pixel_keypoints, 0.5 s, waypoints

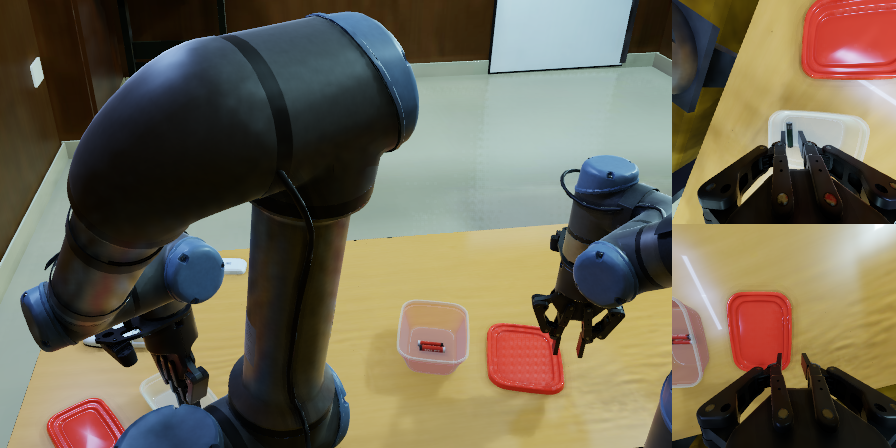R 369 196 1073, 0 86 51, 98 9 -15, 32. L -218 273 1008, 14 92 37, -65 -20 73, 21. Camera 775, 0 -86 -51

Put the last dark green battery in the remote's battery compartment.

R744592500715680500745686500 L335671505347765506361783503
